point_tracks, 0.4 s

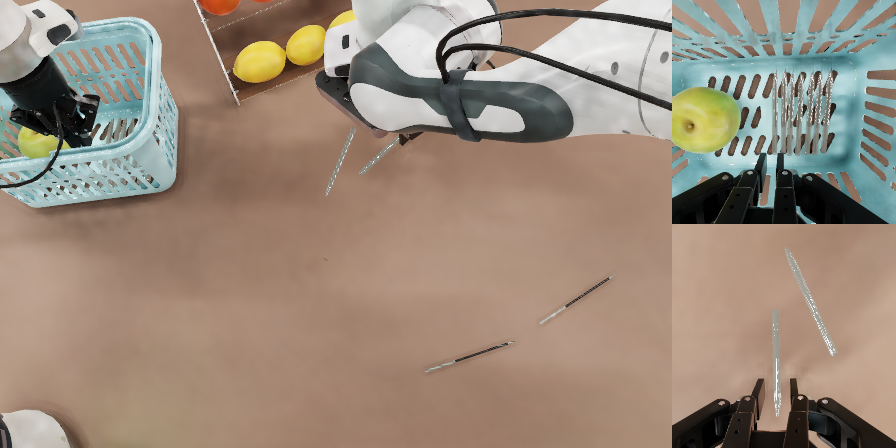R 95 -147 954, 12 40 91, -69 -63 37, 28. L -391 -127 940, 12 48 87, 99 -7 -10, 15. Camera 851, -12 -40 -91
0: (394.7, 82.3, 0.845)
1: (408.7, 138.5, 0.945)
2: (386.0, 120.6, 0.963)
10: (37.7, 88.1, 0.836)
11: (91.1, 140.0, 0.938)
12: (69.0, 141.9, 0.942)

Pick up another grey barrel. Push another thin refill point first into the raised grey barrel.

0: (394.9, 82.4, 0.845)
1: (408.9, 138.7, 0.945)
2: (386.0, 120.7, 0.963)
10: (-7.1, 38.0, 0.695)
11: (65.3, 106.0, 0.797)
12: (31.7, 105.8, 0.804)
